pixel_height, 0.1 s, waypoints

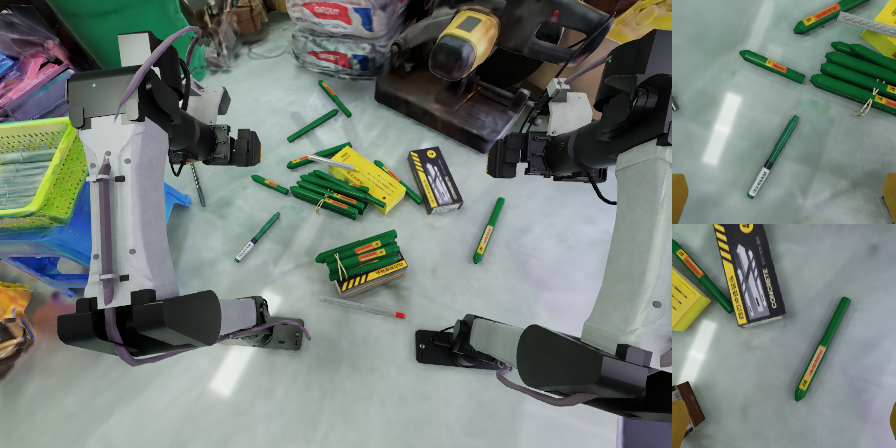R 309 402 315, 3 87 49, 100 1 -8, 94. L -230 410 369, 6 88 47, 100 -2 -8, 94. Camera 712, -4 89 46, 100 5 0

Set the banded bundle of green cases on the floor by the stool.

L231158298
